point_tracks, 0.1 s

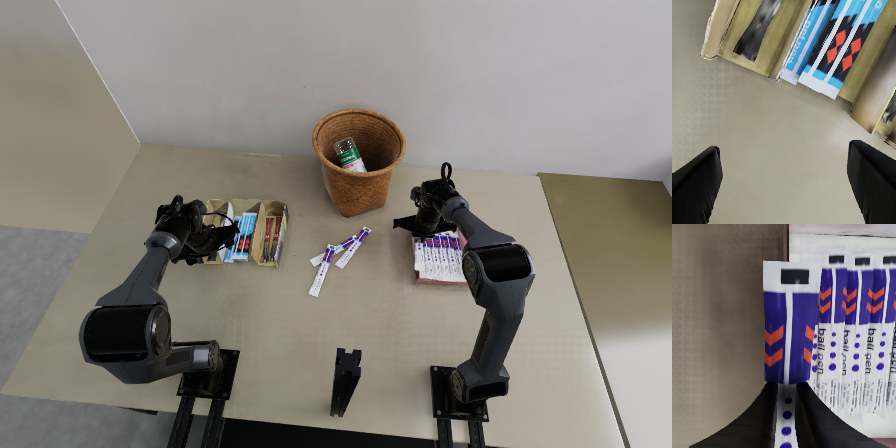R 234 39 979, 1 51 86, 100 7 -5, 9. L -308 70 882, -3 36 93, 88 -44 19, 69. Camera 926, 3 -56 -83
0: (428.6, 215.1, 0.876)
1: (414.0, 237.5, 0.980)
2: (424.3, 238.3, 0.978)
10: (198.2, 236.2, 0.770)
11: (230.9, 243.6, 0.891)
12: (197.6, 259.5, 0.874)

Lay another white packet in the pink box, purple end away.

0: (459.1, 212.2, 0.886)
1: (442.8, 236.5, 0.986)
2: (449.9, 236.7, 0.986)
10: (198.2, 236.2, 0.770)
11: (231.0, 243.5, 0.891)
12: (197.5, 259.6, 0.874)
